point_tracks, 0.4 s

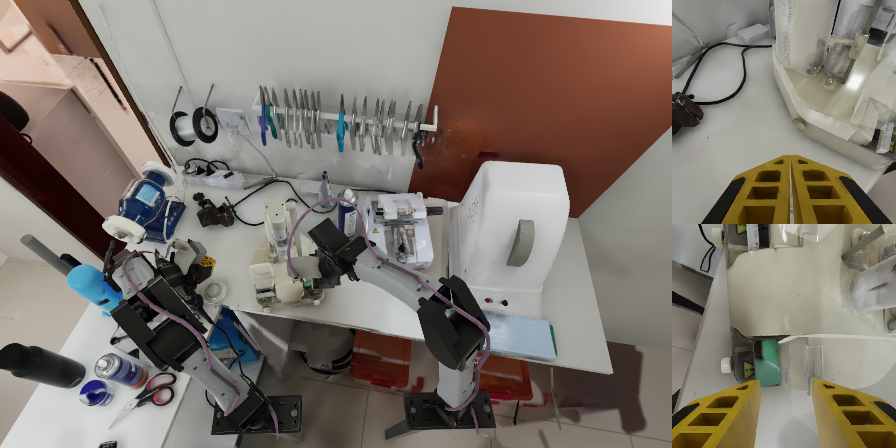R -56 132 964, -44 31 84, -14 -95 28, 33. L -328 103 957, 66 -24 72, 67 62 -40, 0. Camera 1000, 0 -54 -84
0: (334.7, 264.1, 0.863)
1: (316.0, 284.0, 0.957)
2: (313.6, 264.1, 0.971)
10: (166.3, 279.1, 0.871)
11: (213.4, 265.8, 0.953)
12: (209.4, 260.7, 0.961)

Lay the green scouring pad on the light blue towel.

0: (335.9, 271.0, 0.871)
1: (319.5, 292.6, 0.963)
2: (316.6, 272.6, 0.981)
